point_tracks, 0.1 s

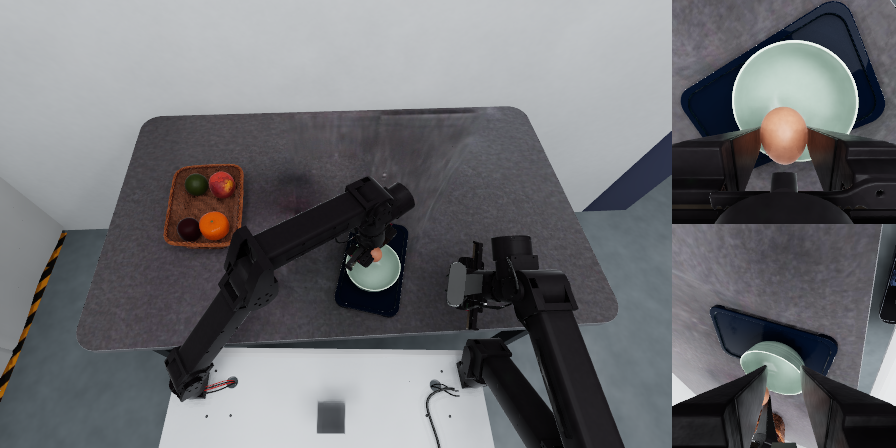R 250 130 769, -34 12 93, -16 97 -19, 29. L 88 70 853, 10 47 88, -65 70 -30, 41. Camera 874, 1 -52 -85
0: (492.3, 285.9, 0.657)
1: (452.0, 272.6, 0.773)
2: (449.8, 295.0, 0.764)
10: (372.3, 230.7, 0.747)
11: (364.7, 262.3, 0.844)
12: (380.3, 244.0, 0.862)

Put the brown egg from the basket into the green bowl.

0: (492.4, 286.0, 0.657)
1: (452.0, 272.5, 0.773)
2: (449.9, 295.3, 0.764)
10: (375.0, 237.7, 0.762)
11: (367.9, 267.1, 0.859)
12: (381.4, 250.9, 0.876)
